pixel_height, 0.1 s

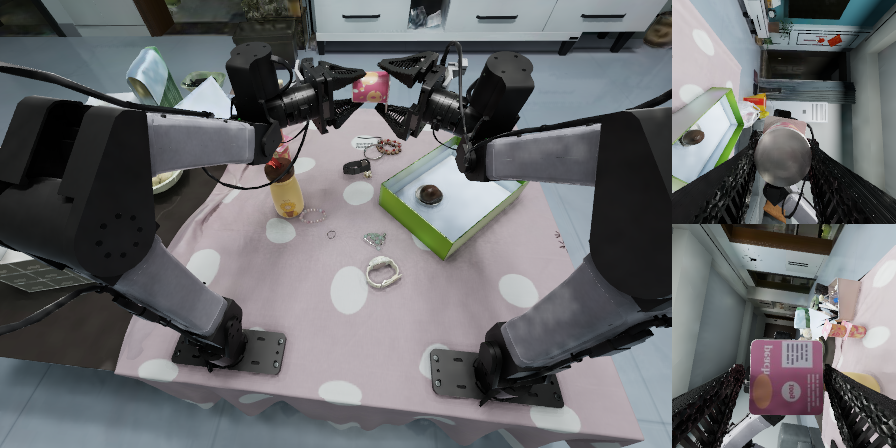R 72 276 481, -83 -7 55, 0 99 13, 85. L 27 278 488, 91 1 41, 1 -100 2, 49. Camera 551, -4 82 57, 100 5 0

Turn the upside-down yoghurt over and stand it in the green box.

R385087274502505499492 L358088273500500500495
